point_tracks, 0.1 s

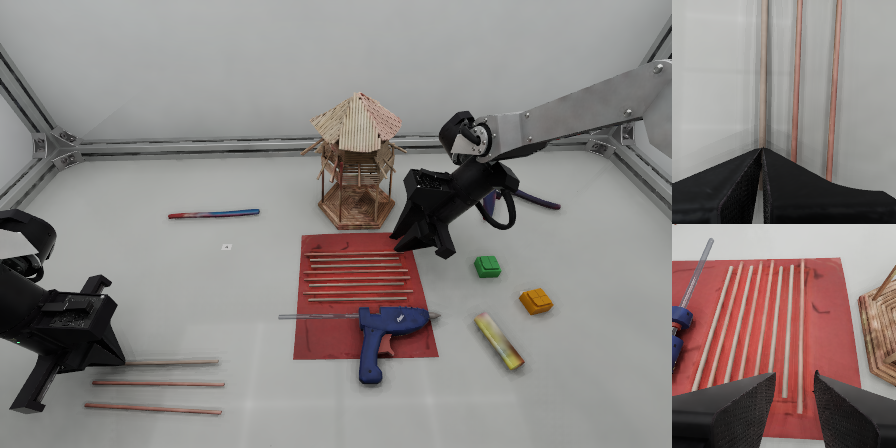R 109 30 568, -57 58 58, -2 -71 70, 29. L -305 191 455, 28 67 69, 3 71 -70, 3. Camera 475, -1 -69 -72
0: (452.4, 197.7, 0.499)
1: (401.0, 252.1, 0.551)
2: (396.5, 230.9, 0.585)
10: (38.7, 320.9, 0.372)
11: (113.0, 369.5, 0.447)
12: (120.4, 352.7, 0.463)

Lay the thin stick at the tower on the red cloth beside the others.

0: (461.7, 191.0, 0.478)
1: (406.1, 245.2, 0.536)
2: (401.6, 222.1, 0.568)
10: (47.7, 282.3, 0.357)
11: (123.9, 336.8, 0.434)
12: (130.1, 322.7, 0.448)
